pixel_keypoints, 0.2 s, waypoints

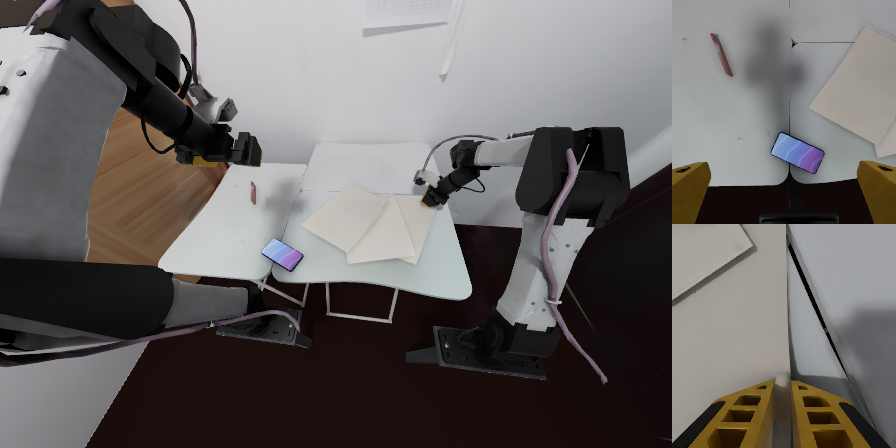R 331 -89 706, -34 37 87, 49 -72 49, 9. L -229 -138 415, 11 15 98, 99 5 -12, 94. Camera 554, -6 -59 -80

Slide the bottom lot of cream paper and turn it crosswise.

R615437498586466502587461494 L348353500
